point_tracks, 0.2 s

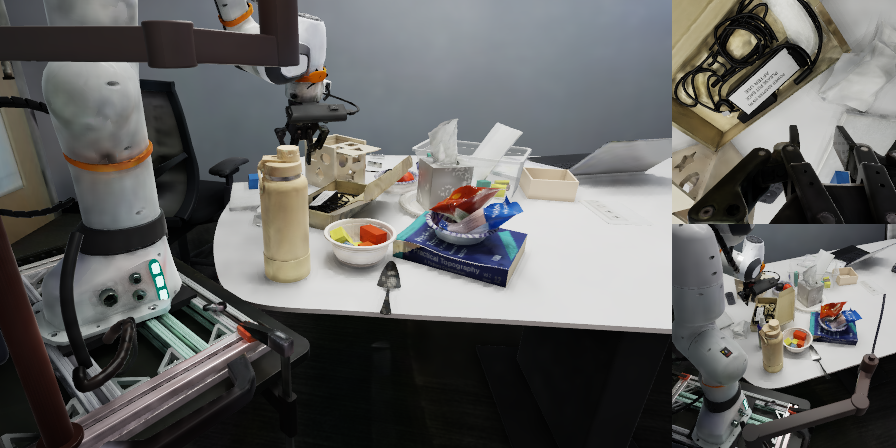R -91 -165 1104, -9 80 60, -95 12 -30, 35. Camera 442, 0 -92 -40
0: (303.2, 116.6, 1.032)
1: (311.4, 159.6, 1.112)
2: (290.7, 161.2, 1.096)

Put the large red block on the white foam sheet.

0: (310.7, 113.5, 0.999)
1: (317.7, 158.4, 1.078)
2: (296.8, 160.1, 1.059)
